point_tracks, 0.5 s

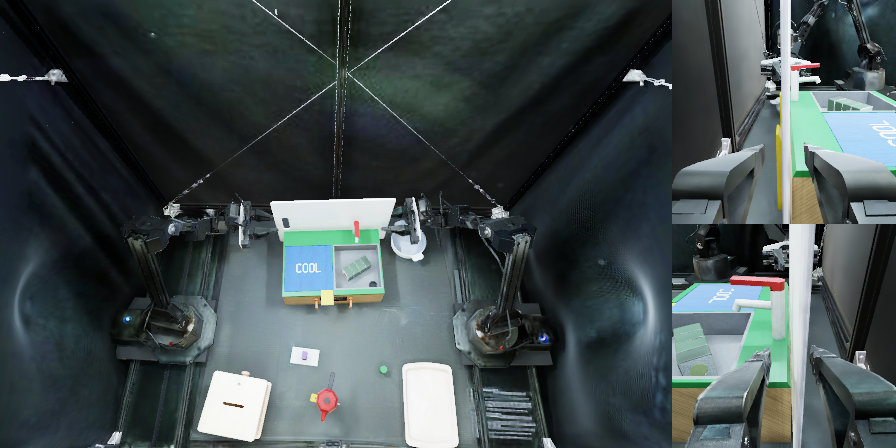R 153 -2 1225, -100 5 -5, -7 -90 43, 29. L -193 2 1222, 100 -3 4, 4 90 -43, 30. Camera 1239, 2 -44 -90
0: (420.7, 221.4, 1.231)
1: (384.7, 230.2, 1.214)
2: (382.9, 216.4, 1.235)
10: (237.6, 225.5, 1.217)
11: (275.4, 231.6, 1.211)
12: (275.8, 217.6, 1.233)

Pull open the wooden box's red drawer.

0: (439.3, 224.2, 1.137)
1: (402.3, 243.6, 1.157)
2: (398.0, 226.4, 1.177)
10: (219.1, 244.0, 1.159)
11: (259.6, 250.7, 1.184)
12: (258.4, 237.7, 1.214)
